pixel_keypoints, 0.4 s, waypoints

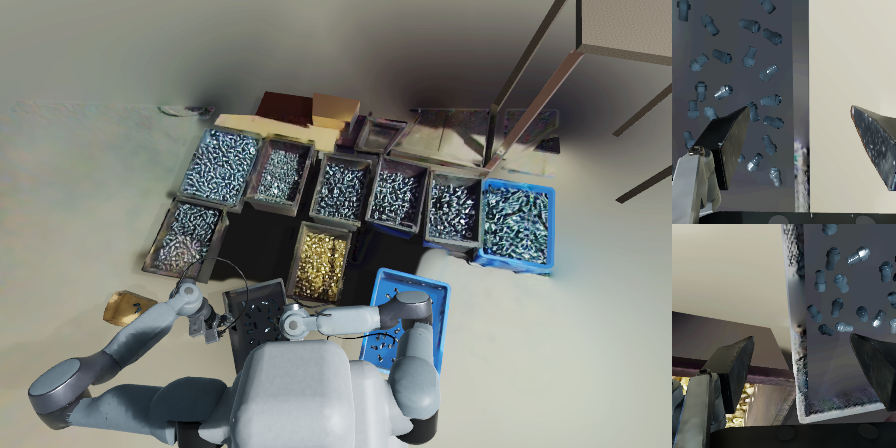R -179 350 1308, -21 18 96, -97 12 -23, 66. L -405 403 1283, 18 59 79, -95 30 0, 66. Camera 1516, 1 -40 -92

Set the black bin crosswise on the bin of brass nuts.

R455647551462640545444646549 L385648551389669548408660548
